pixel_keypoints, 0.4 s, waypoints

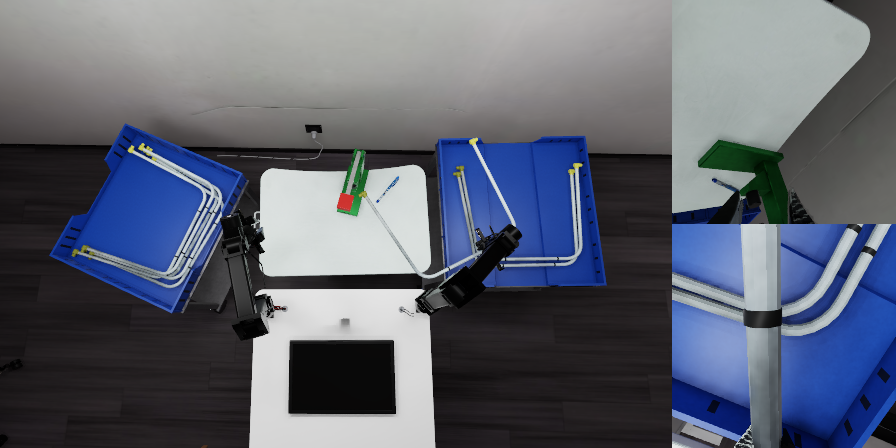R 568 104 1569, 10 14 98, 45 88 -17, 13. L -279 4 1484, 25 -31 92, -47 -87 -16, 23. Camera 1712, -2 -20 -98

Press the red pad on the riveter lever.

R648528503639530502642536503 L439506473452483474454496475
